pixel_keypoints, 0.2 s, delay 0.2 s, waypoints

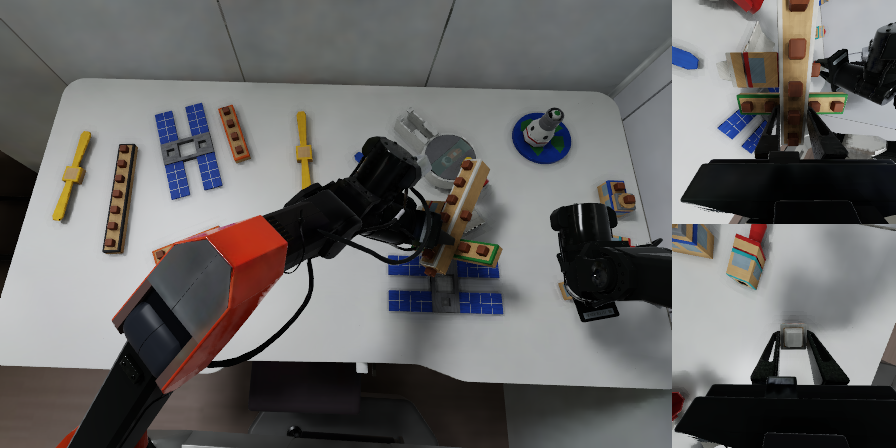R 417 105 644, 49 19 85, 18 93 -31, 31. L 163 24 597, 80 23 55, 54 9 -83, 31. Camera 690, 0 -32 -95

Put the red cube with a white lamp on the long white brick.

R761580459751578460755596475 L547495499609524522598522479
